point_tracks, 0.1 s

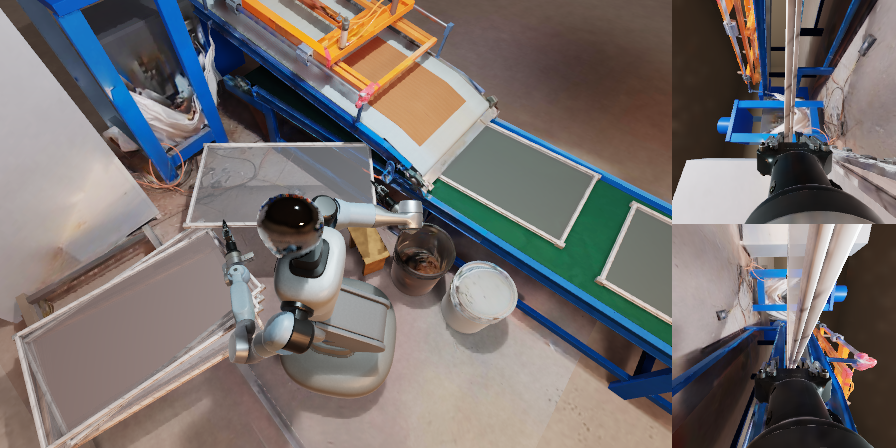R 184 -203 1808, -60 -68 43, -1 -53 -85, 45. L -532 -5 1668, -37 -79 49, 0 52 85, 27. Camera 1947, 0 -52 -85
0: (386.8, 199.8, 1.756)
1: (371.1, 188.7, 1.835)
2: (372.1, 180.8, 1.780)
10: (230.3, 243.5, 1.609)
11: (226.1, 225.5, 1.688)
12: (223.4, 220.3, 1.648)

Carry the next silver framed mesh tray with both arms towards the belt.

0: (388.7, 200.6, 1.752)
1: (372.9, 189.2, 1.831)
2: (374.0, 181.2, 1.774)
10: (230.3, 243.5, 1.609)
11: (225.4, 224.0, 1.676)
12: (224.2, 221.8, 1.659)
